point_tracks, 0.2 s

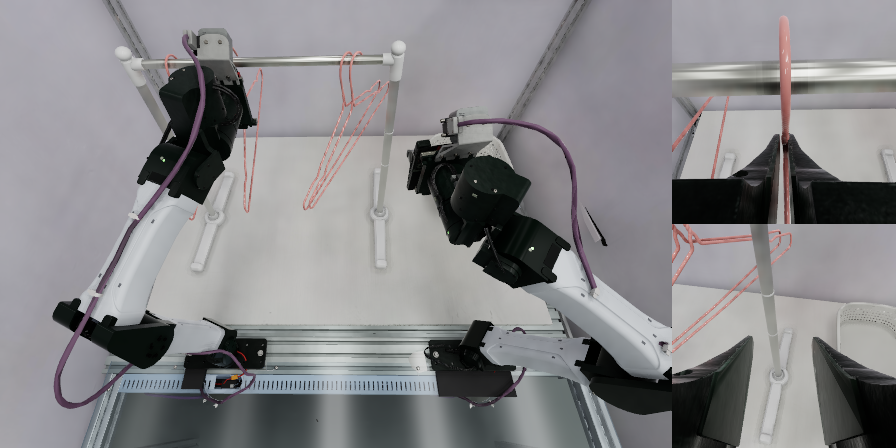R 158 -129 555, -13 -84 52, 99 -14 4, 46. L -186 -251 606, 0 -82 58, 100 0 -1, 4. Camera 851, -2 -51 -86
0: (446.1, 206.1, 0.492)
1: (406.3, 153.9, 0.554)
2: (442.6, 149.2, 0.556)
10: (228.1, 135.4, 0.537)
11: (246.8, 95.1, 0.606)
12: (234.4, 95.2, 0.607)

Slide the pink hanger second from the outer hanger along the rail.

0: (446.0, 206.2, 0.492)
1: (406.1, 154.0, 0.554)
2: (442.7, 149.3, 0.556)
10: (226.4, 140.4, 0.541)
11: (249.9, 100.6, 0.612)
12: (224.4, 101.3, 0.612)
